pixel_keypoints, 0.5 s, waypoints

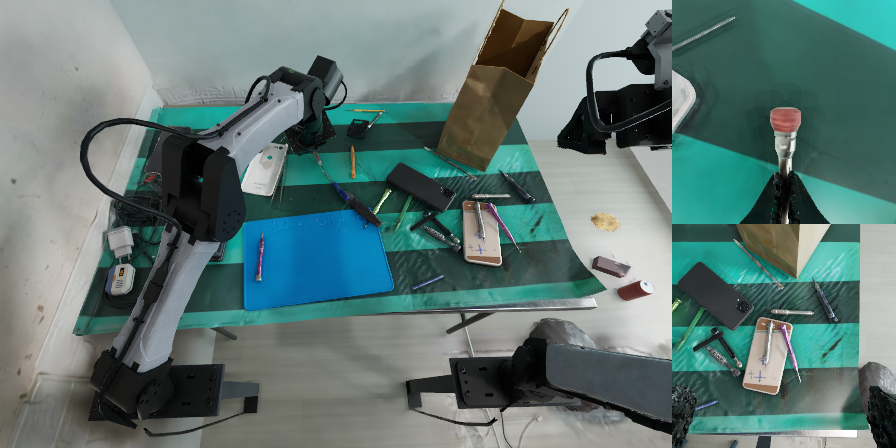R 355 -116 411, -2 0 100, 100 -4 2, 94. L -61 -194 759, -4 11 99, 90 -42 8, 6. Camera 609, 1 -48 -88

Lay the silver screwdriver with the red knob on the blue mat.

R865318499 L472339465479367471473372472
